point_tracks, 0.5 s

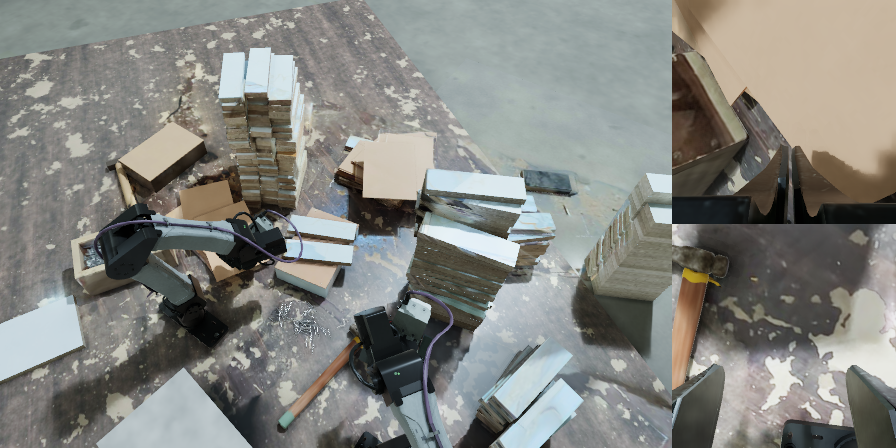R 122 278 915, 29 1 96, 89 37 -27, 70. L -307 76 1206, -37 -17 91, 66 64 39, 2. Camera 1103, 1 -59 -81
0: (383.9, 375.4, 0.800)
1: (374.9, 347.2, 0.927)
2: (414.5, 366.4, 0.903)
10: (231.7, 262.1, 1.097)
11: (228.0, 253.9, 1.211)
12: (221.9, 248.9, 1.202)

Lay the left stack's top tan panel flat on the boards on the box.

0: (384.1, 375.3, 0.800)
1: (374.8, 347.0, 0.927)
2: (414.8, 366.5, 0.903)
10: (221.2, 291.5, 1.077)
11: (224.6, 272.6, 1.193)
12: (219.3, 257.7, 1.168)
